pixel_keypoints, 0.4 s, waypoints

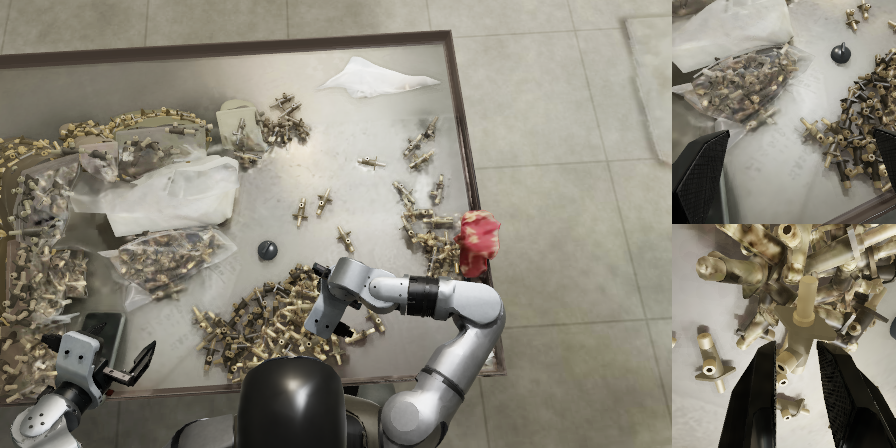R -13 122 928, -23 22 95, -88 -47 -10, 21. L -318 170 769, 28 -52 80, 94 30 -14, 82. Camera 985, -1 -31 -95

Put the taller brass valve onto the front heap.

R496620513487628511478619514 L237761500
